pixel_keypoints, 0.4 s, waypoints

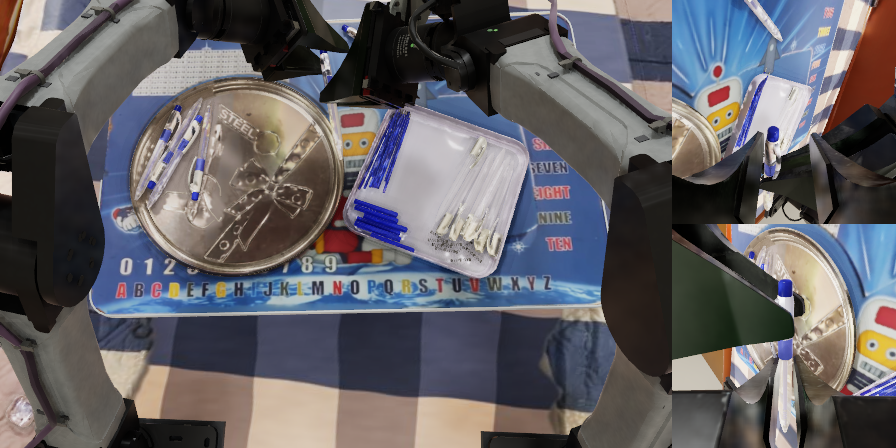R -2 -151 696, -73 -11 67, 66 10 74, 11. L -10 -199 703, 74 -11 67, 59 -38 -71, 37. Camera 733, -2 -30 -95

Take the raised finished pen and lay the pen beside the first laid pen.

R604256508513277520528280512 L368247463469242483441276476
